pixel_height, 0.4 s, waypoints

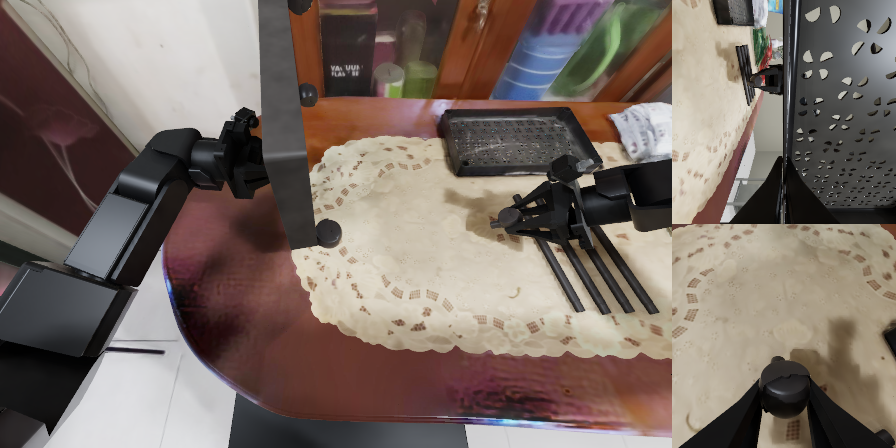R 286 421 248, -70 69 17, 25 1 97, 32. L -66 333 289, 100 1 -8, 1 -100 0, 2. Base. Camera 487, -1 87 50, 100 1 0

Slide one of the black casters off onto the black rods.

R506224041501502500468 L292166154500500500498 B500500500
